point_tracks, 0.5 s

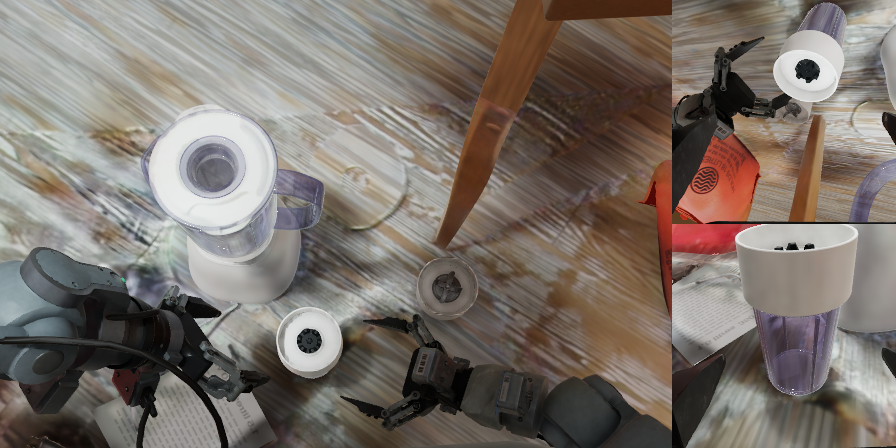R 22 173 1134, -90 -18 40, 30 -92 26, 101. L -101 134 969, 52 19 83, -58 -63 51, 100. Camera 1218, 0 -28 -96
0: (441.1, 382.2, 1.085)
1: (338.6, 404.2, 1.118)
2: (366.5, 314.4, 1.149)
10: (168.9, 337.5, 0.869)
11: (215.5, 309.0, 0.999)
12: (273.4, 386.5, 0.938)

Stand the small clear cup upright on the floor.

done
